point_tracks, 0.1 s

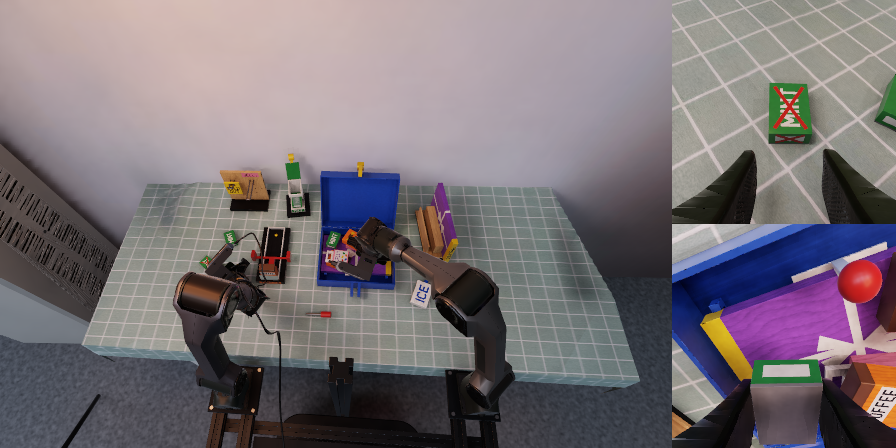R 107 88 1064, 12 28 95, -92 -34 21, 32. L -336 140 1087, -58 -18 79, 63 -72 30, 33. Camera 1053, -2 -50 -86
0: (373.0, 245.9, 0.950)
1: (382.9, 258.6, 1.059)
2: (365.5, 252.1, 1.070)
10: (234.3, 285.9, 0.992)
11: (225.4, 265.9, 1.095)
12: (212.1, 279.9, 1.079)

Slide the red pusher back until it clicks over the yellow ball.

0: (372.9, 245.8, 0.950)
1: (382.0, 258.3, 1.059)
2: (366.4, 252.5, 1.069)
10: (228.6, 284.1, 0.976)
11: (228.3, 265.5, 1.088)
12: (216.6, 277.2, 1.080)
